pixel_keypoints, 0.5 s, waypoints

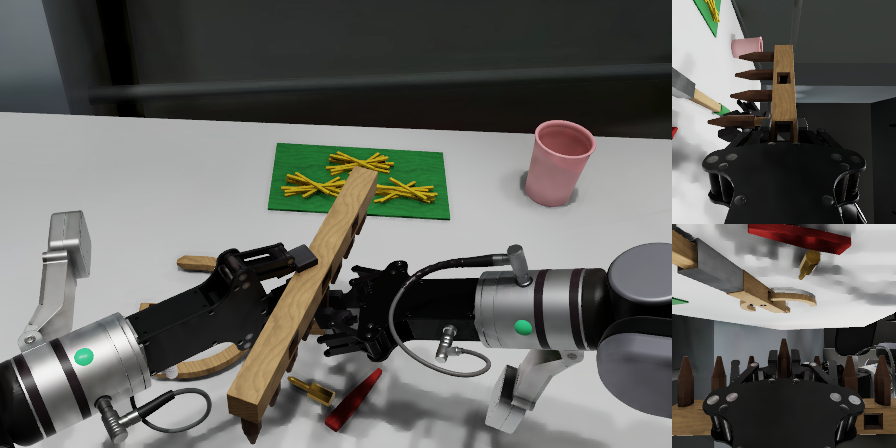R -4 72 606, -87 6 49, -35 64 -69, 12. L -29 38 560, 83 -36 43, 5 -71 -70, 24. Camera 577, 5 -71 -71

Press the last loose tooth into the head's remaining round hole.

R635601472499591468491616482 L320673500464561515463586485
